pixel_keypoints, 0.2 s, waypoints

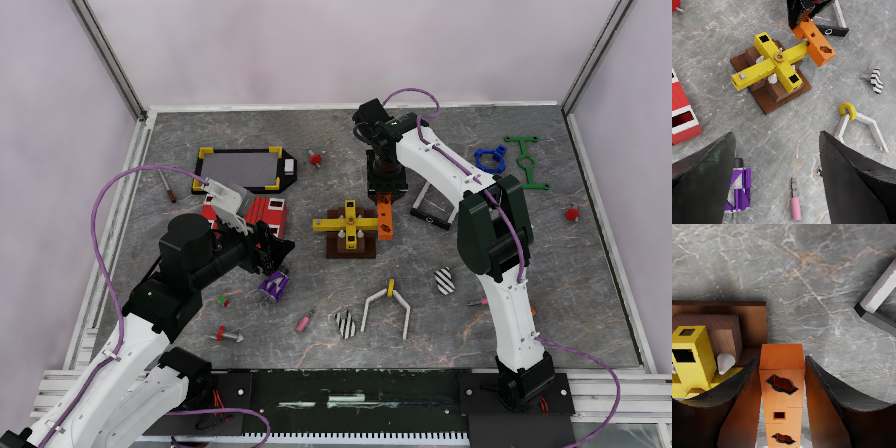R 106 -59 1045, 1 24 97, 100 0 -2, 29. L -109 25 851, 63 -47 62, 77 33 -54, 59. Camera 956, -3 -50 -86

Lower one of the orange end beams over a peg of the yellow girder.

R551438508539465507555465506 L389573500457533498424509502
